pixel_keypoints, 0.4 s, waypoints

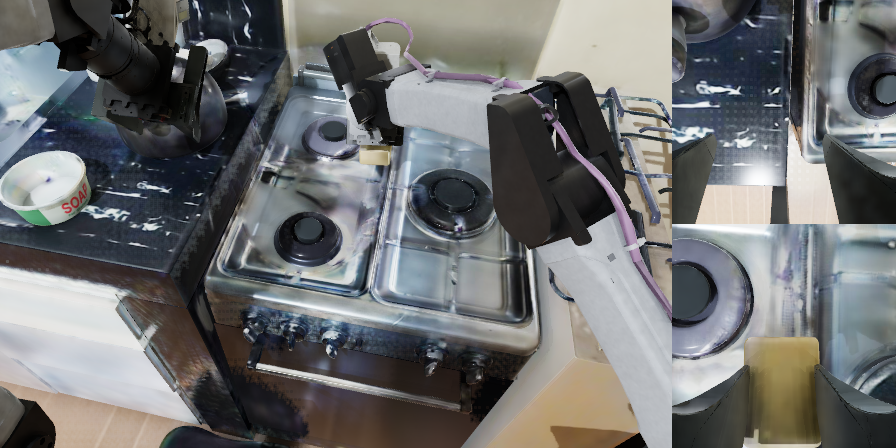R 72 -155 831, 17 -18 97, 99 7 -16, 43. L -225 -130 629, 11 11 99, 98 15 -13, 79. Camera 548, -1 -64 -77

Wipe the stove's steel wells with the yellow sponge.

R486415472486399473516405475 L281303500369362500296348500
